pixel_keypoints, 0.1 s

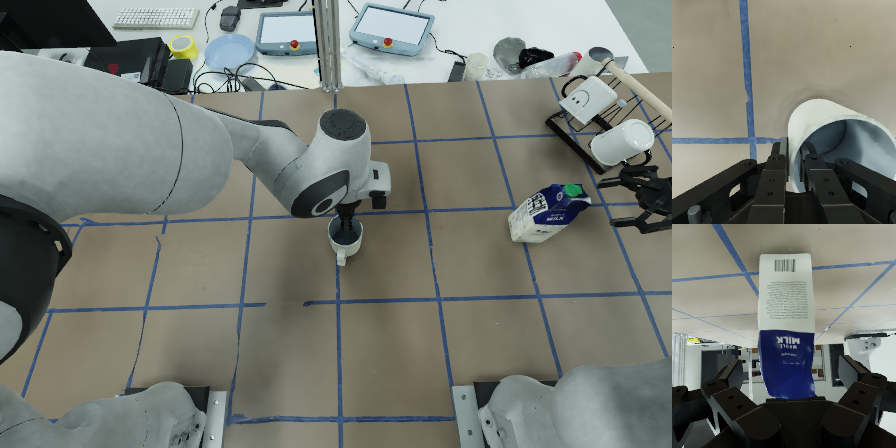R 591 -46 681, -91 13 39, -5 91 -41, 85. L 24 -15 759, 4 40 91, 2 91 -41, 8. Camera 780, -4 -41 -91

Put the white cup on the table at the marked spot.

R836454508756437507771500508 L509457509510498510510487506
